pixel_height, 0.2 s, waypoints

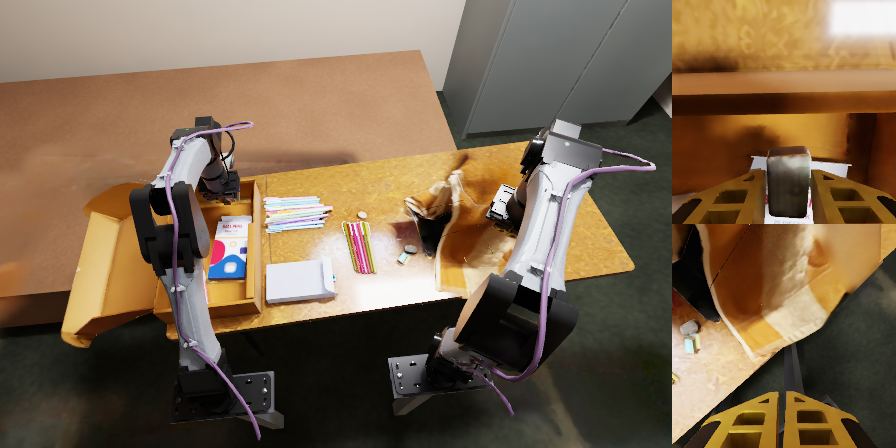R 319 616 371, 9 99 13, 83 0 -56, 0. L -307 781 577, -3 99 12, 99 2 10, 19. Camera 854, -2 85 53, 100 2 0

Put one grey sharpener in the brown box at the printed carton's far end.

L231204038500501498496
